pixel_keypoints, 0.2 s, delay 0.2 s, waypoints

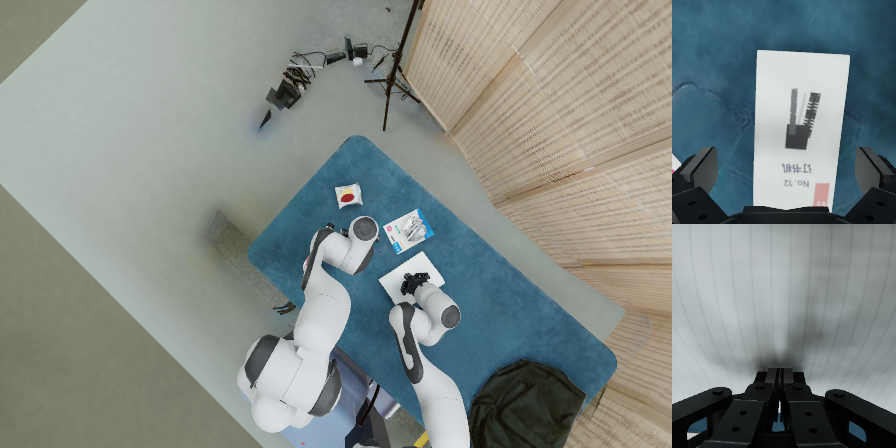R 285 210 1340, -19 -22 96, -84 55 -4, 2. L 88 50 1290, 2 11 99, -99 -16 3, 85. Camera 1385, -1 -9 -100

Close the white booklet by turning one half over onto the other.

R585597500573578500570580500 L524516506509515506535523506
